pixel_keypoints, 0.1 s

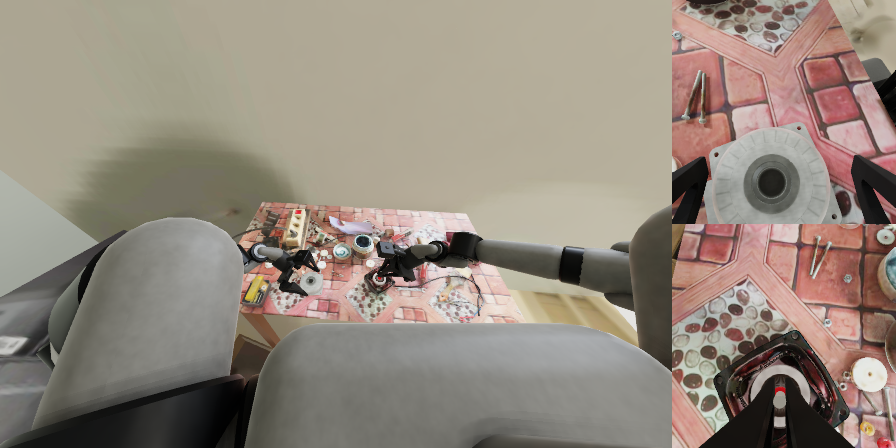R 142 157 630, -64 54 55, -1 -72 70, 6. L -83 187 656, 73 63 27, -33 66 -67, 89. Base. Camera 633, 0 -70 -72

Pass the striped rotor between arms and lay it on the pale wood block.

R577549500546578505544571495 L446544471469602471482553481 B500500500
